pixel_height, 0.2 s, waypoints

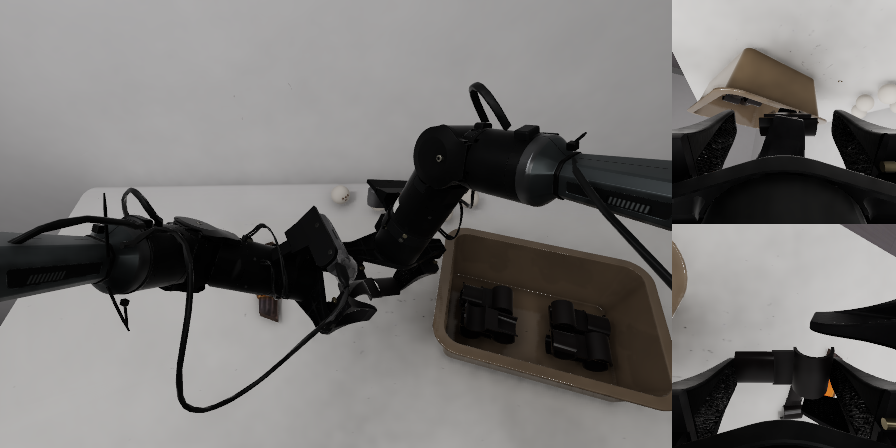R 43 446 283, -32 95 -6, -90 -32 -29, 80. L 15 438 271, 77 61 18, -33 14 93, 79. Camera 586, -1 75 66, 100 2 0

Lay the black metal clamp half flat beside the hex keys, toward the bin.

R373283141500500500489 L353287149500500501461
